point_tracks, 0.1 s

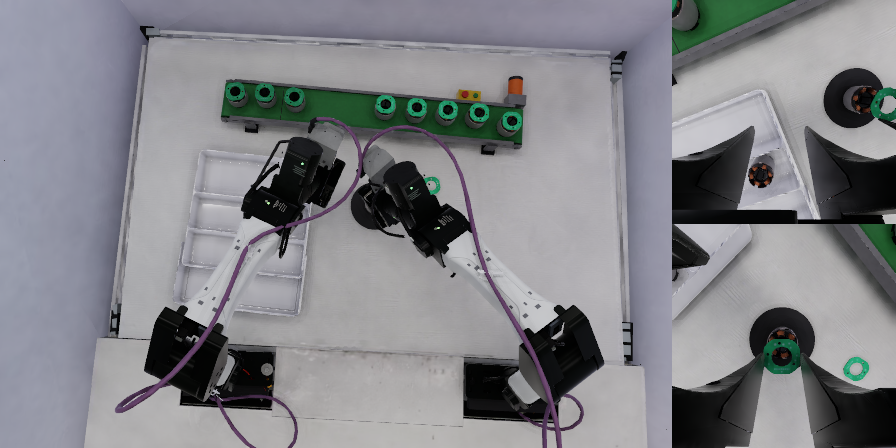R 91 -54 989, -43 -37 82, 75 -66 10, 39. L -42 -97 974, 30 -45 84, 89 46 -7, 56. Camera 1064, 0 -15 -99
0: (412.2, 218.8, 0.890)
1: (369.1, 207.4, 0.986)
2: (390.1, 188.9, 0.992)
10: (293.6, 200.3, 0.872)
11: (331.7, 184.9, 0.971)
12: (299.1, 168.2, 0.976)

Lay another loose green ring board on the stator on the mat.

0: (408.0, 217.6, 0.908)
1: (373.4, 201.0, 1.007)
2: (380.5, 194.9, 1.009)
10: (294.0, 200.3, 0.874)
11: (331.8, 185.0, 0.973)
12: (299.2, 168.4, 0.978)
